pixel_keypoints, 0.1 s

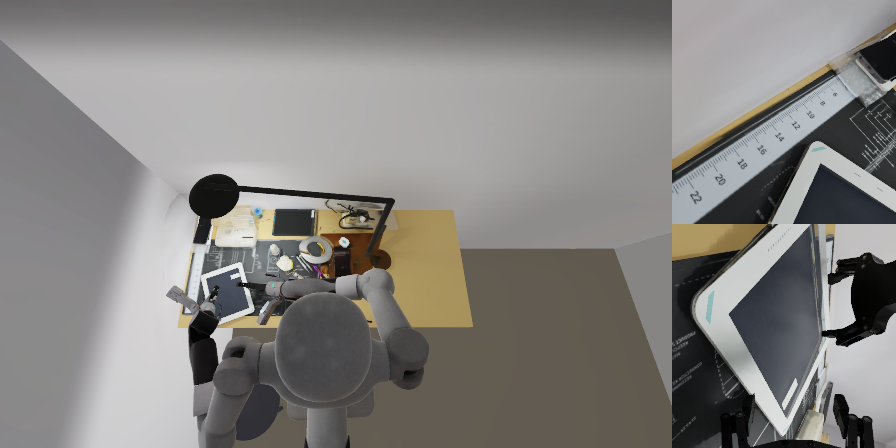R -397 274 1241, -90 4 44, -42 -36 -83, 69. L -551 313 1235, -35 -15 93, 59 -80 9, 69. Camera 1312, 1 -35 -94

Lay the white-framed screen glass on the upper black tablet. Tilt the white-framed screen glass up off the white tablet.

R431597497416598496402593496 L371621489383591491369616494
